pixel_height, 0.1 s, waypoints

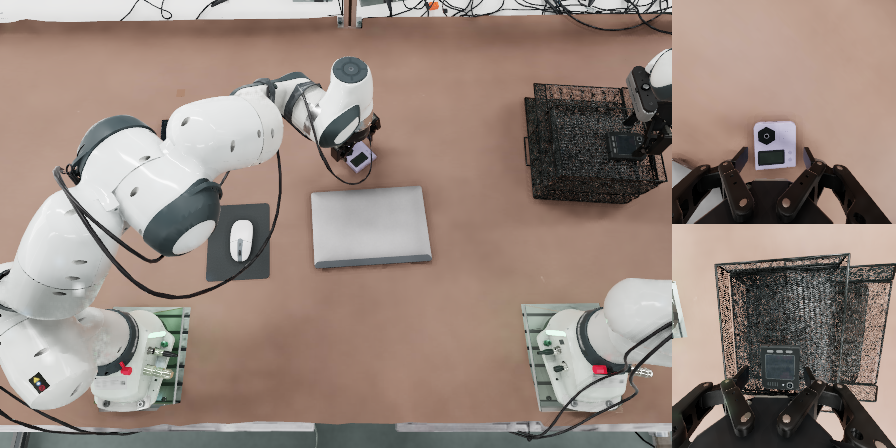R 700 853 501, -1 99 -11, 9 11 99, 88. L 48 986 556, 8 99 7, 78 -11 62, 88. Camera 1022, -1 95 32, 100 1 0

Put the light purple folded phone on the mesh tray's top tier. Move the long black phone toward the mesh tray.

R611127217504512500499 L327139084498512502500
